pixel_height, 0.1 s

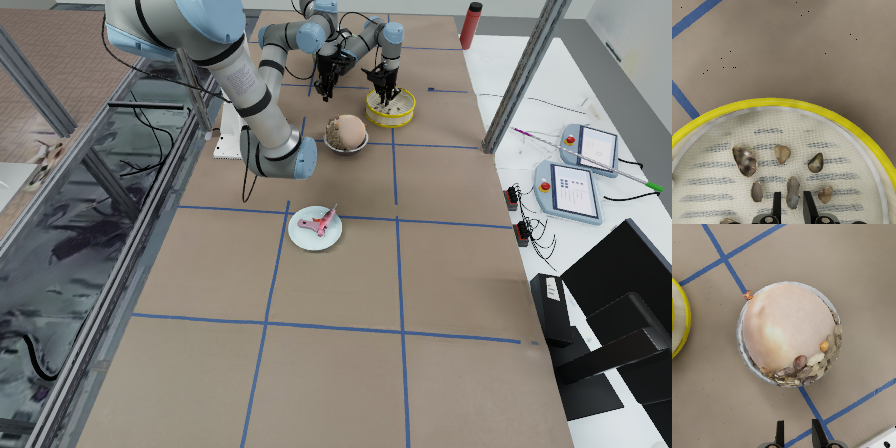R -32 784 1151, 0 100 0, -56 0 -83, 27. L 217 936 1333, 0 100 0, -74 0 67, 22. Camera 995, 0 82 58, 100 0 0

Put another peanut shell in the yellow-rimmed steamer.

R328097211500500500501 L385101065500500500501
